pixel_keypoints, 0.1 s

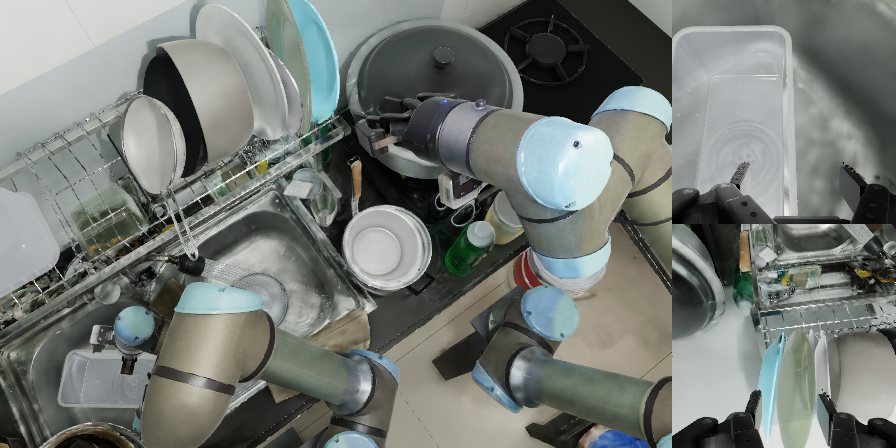R 54 -149 700, -50 -32 80, -83 45 -34, 48. L -512 316 1300, -36 36 86, 4 -91 40, 74. Camera 1264, 0 -36 -93

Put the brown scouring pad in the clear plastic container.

R597359500558323499520349501 L297674492299661491293713494
